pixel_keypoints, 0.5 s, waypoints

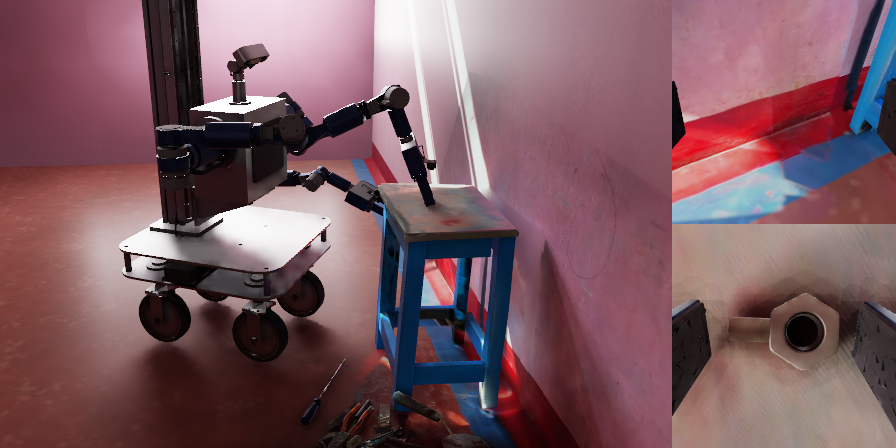R 258 -76 1810, 38 87 32, -5 37 -93, 62. L 211 -42 2317, 86 47 -17, -35 31 -88, 86. Camera 567, 0 -94 -34

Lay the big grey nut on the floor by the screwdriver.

R577403500591457490593465511 L529459500554489500562476500
